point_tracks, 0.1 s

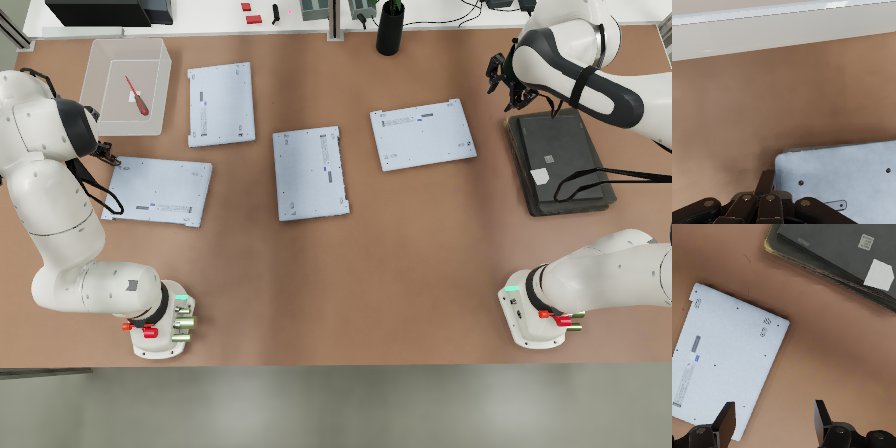R 417 -317 1022, 1 31 95, 54 80 -26, 62. L -746 -218 1331, 23 32 92, 96 5 -26, 1. Camera 1221, -1 -31 -95
0: (519.8, 67.6, 0.908)
1: (489.3, 88.2, 1.033)
2: (510.3, 111.2, 1.011)
10: (81.9, 139.8, 1.220)
11: (113.8, 158.3, 1.328)
12: (108.7, 158.2, 1.334)

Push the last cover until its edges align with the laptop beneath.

0: (519.7, 67.5, 0.908)
1: (489.3, 88.2, 1.033)
2: (510.3, 111.2, 1.011)
10: (83.1, 141.6, 1.231)
11: (114.2, 159.9, 1.339)
12: (109.1, 159.9, 1.344)
